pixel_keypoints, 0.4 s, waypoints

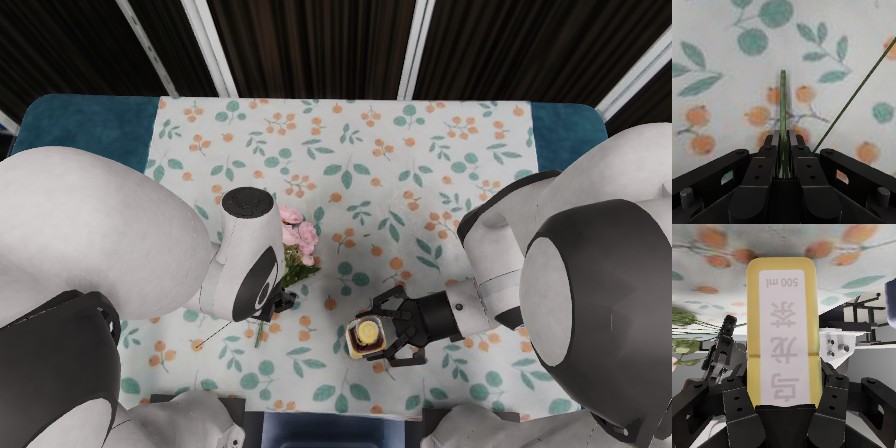R 54 198 741, -91 34 24, 24 91 -35, 52. L -140 168 831, -6 61 79, -97 -22 9, 6. Camera 859, -1 -36 -93

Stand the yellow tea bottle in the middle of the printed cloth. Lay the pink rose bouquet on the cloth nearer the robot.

R598623466528640458533668477 L422576450424624455435626457
